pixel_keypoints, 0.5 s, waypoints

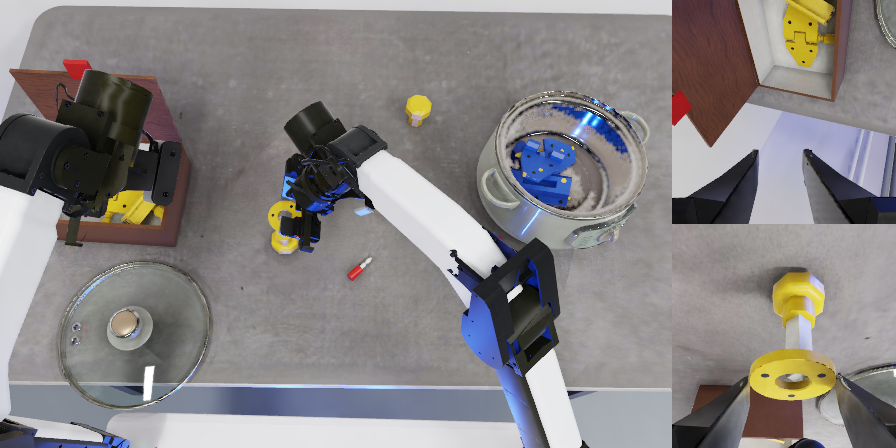R -79 -16 856, -48 33 81, -3 92 -39, 52. L -304 -68 659, -45 -11 89, -19 98 2, 27. Camera 882, 1 -41 -91

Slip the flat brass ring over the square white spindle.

R482439490446474479444502496 L252418501243444500250386501
